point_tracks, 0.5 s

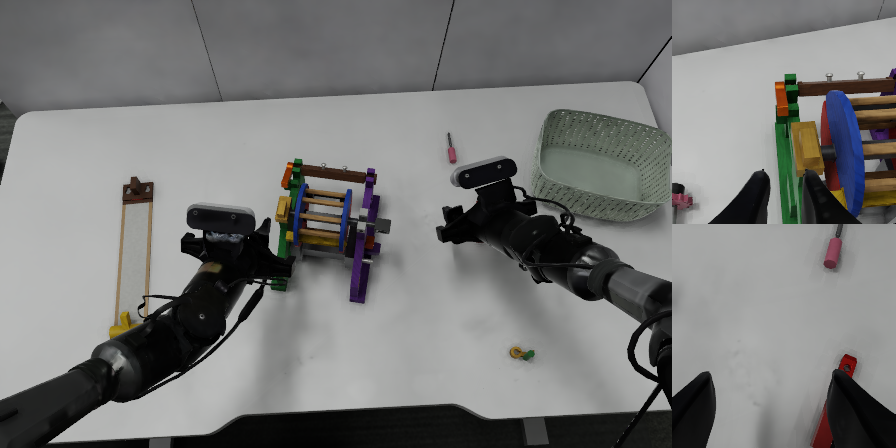R 198 -24 856, -19 -25 95, 95 -28 12, 53. L -106 3 757, 22 -49 84, 97 21 -13, 14. Camera 861, -2 -43 -90
0: (503.3, 228.7, 0.742)
1: (443.9, 215.1, 0.852)
2: (488.0, 201.7, 0.861)
10: (222.5, 277.0, 0.656)
11: (269.4, 228.8, 0.755)
12: (245.1, 223.5, 0.759)

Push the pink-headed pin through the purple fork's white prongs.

0: (478.2, 205.8, 0.820)
1: (439.1, 172.9, 0.925)
2: (482.9, 172.2, 0.925)
10: (160.2, 299.3, 0.630)
11: (250.0, 275.5, 0.719)
12: (206.0, 246.3, 0.740)
